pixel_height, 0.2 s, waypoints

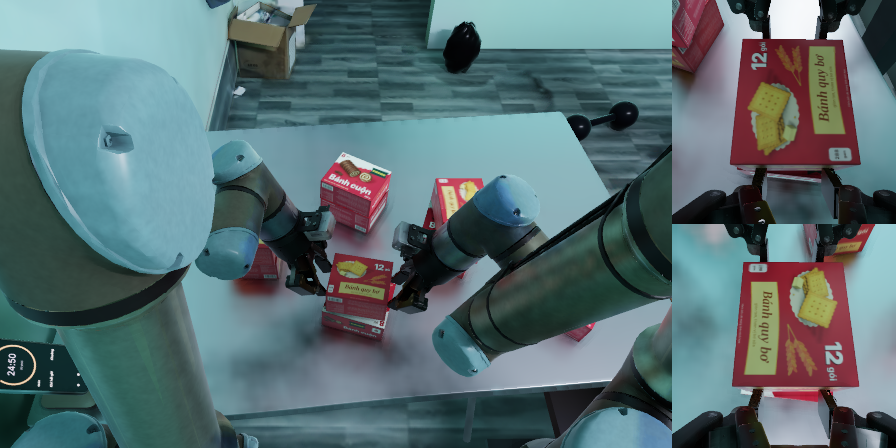R 112 782 444, -41 91 7, 19 1 98, 48. L -20 783 470, 42 91 -9, -19 -1 -98, 48. Camera 884, 0 79 61, 100 0 0

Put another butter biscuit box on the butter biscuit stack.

R396287120500500500501 L323274119500500500500
